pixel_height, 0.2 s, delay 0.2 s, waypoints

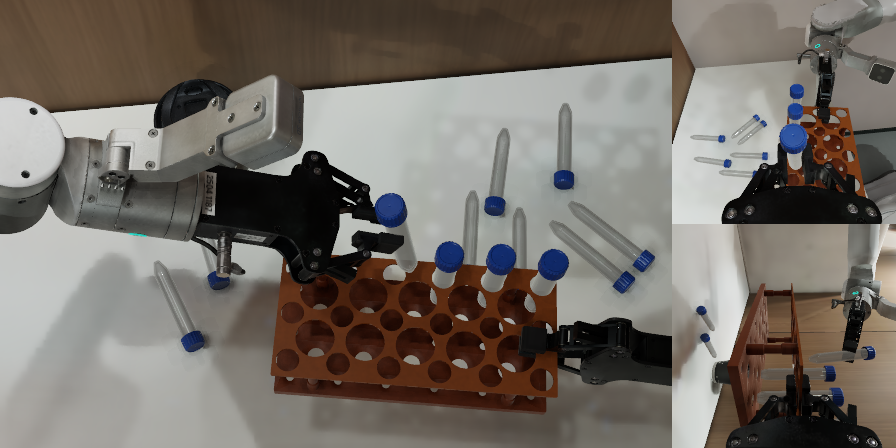R 153 747 245, -99 0 14, 0 -100 -1, 4. L 32 656 301, 93 38 2, 0 3 -100, 14. Camera 970, 0 91 42, 100 0 0

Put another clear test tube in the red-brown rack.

R536343222500500500496 L392234309496500497486
